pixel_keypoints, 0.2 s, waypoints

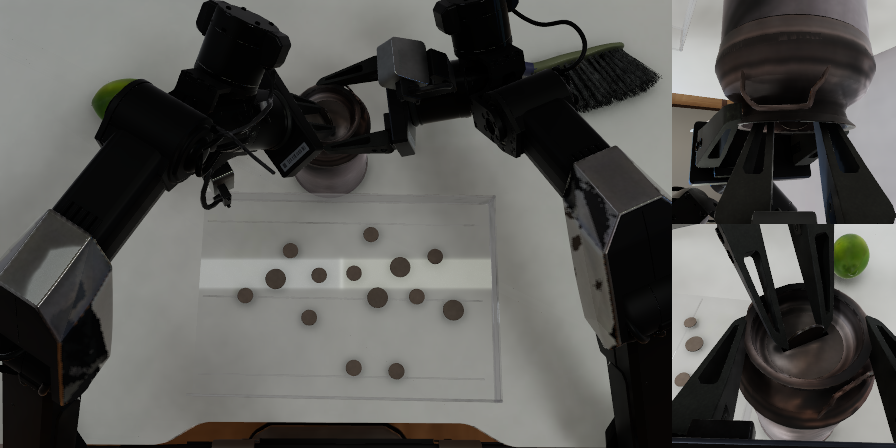R -4 -117 775, -96 16 24, -10 -97 24, 70. L -19 -111 775, 55 -12 83, -51 -83 22, 26. Camera 876, -1 -25 -97

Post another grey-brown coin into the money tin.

R607303500499389502492286498 L410342501470311503496376499
